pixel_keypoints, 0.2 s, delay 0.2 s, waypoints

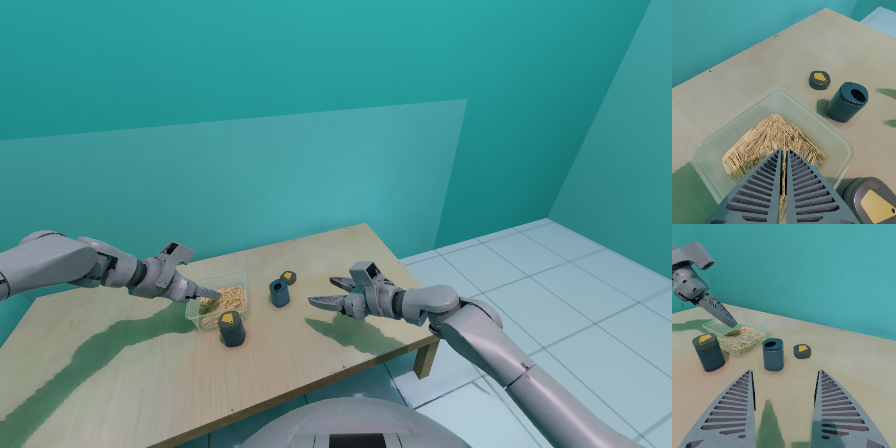R -35 185 754, -72 6 70, 61 -44 66, 83. L -352 209 797, 35 42 84, 88 16 -45, 5. Base. Camera 685, -1 -84 -54

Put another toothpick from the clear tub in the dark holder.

R520607500474617496500581503 L350596516387612511379607516 B500500500
